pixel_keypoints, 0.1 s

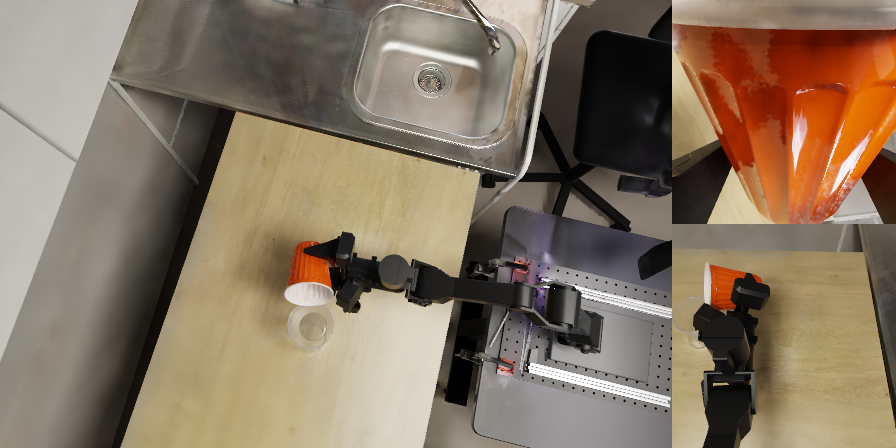R -53 79 1029, -97 -17 14, -1 -59 -81, 77. Camera 1186, 0 -24 -97

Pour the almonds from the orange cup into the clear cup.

R531583495476576493474551489
